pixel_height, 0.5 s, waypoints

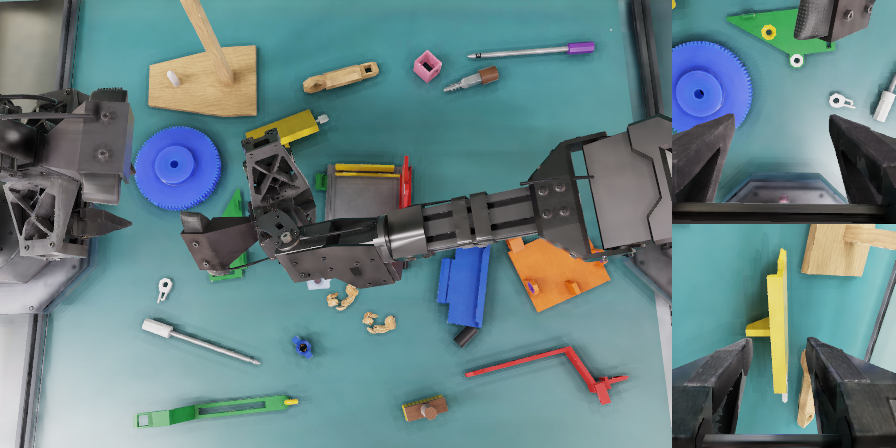R -117 728 253, -26 66 71, -22 -76 62, 30. L -247 569 162, 33 95 0, 1 0 -100, 51. Camera 792, -4 97 22, 100 5 0

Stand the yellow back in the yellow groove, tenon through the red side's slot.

R268149033504499500501 L123196224500500500499
